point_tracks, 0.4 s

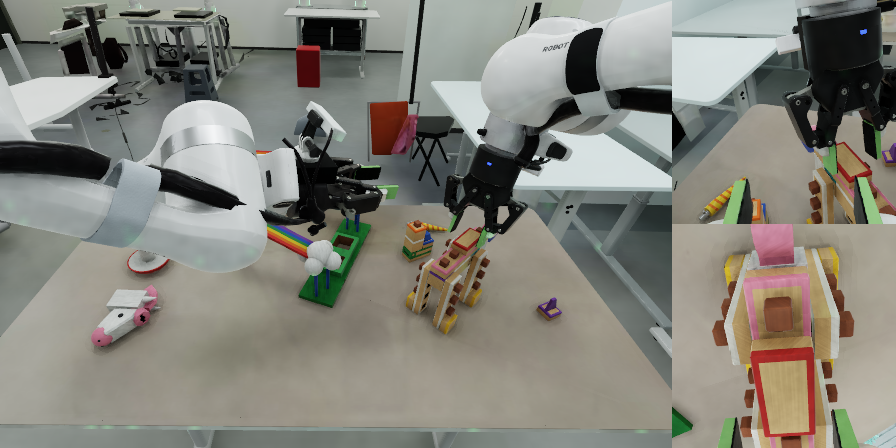R 238 21 650, -18 86 49, 71 46 -54, 54. L 75 -64 574, 90 -9 42, 38 60 -70, 53. Camera 584, 2 -79 -61
0: (492.4, 174.9, 0.592)
1: (448.9, 226.3, 0.670)
2: (485.5, 245.5, 0.630)
10: (313.2, 187.6, 0.524)
11: (393.8, 196.5, 0.549)
12: (372.2, 172.6, 0.600)

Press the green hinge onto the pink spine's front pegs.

0: (498.4, 160.9, 0.581)
1: (453.9, 215.1, 0.659)
2: (491.6, 233.7, 0.619)
10: (313.0, 187.5, 0.524)
11: (393.7, 196.3, 0.549)
12: (372.2, 172.6, 0.600)
